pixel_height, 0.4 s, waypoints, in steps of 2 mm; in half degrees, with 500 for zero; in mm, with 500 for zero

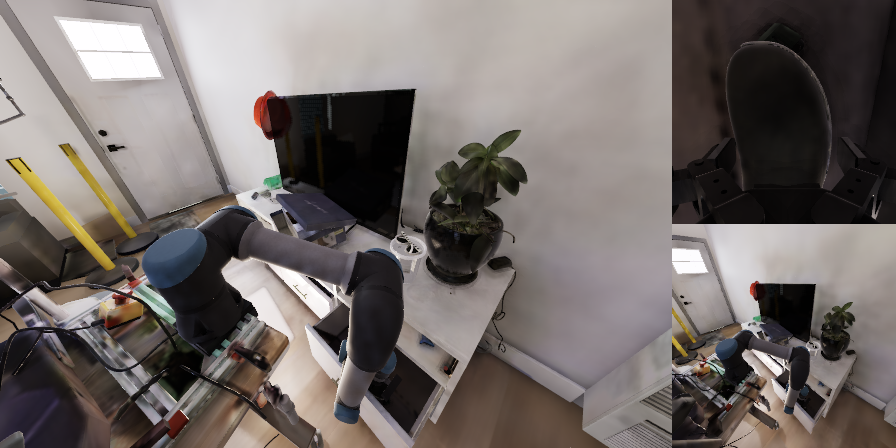R 73 1063 393, -13 98 13, -74 -1 -67, 82. Camera 1128, -4 54 84, 100 7 0

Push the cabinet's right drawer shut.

R373375069502500500492
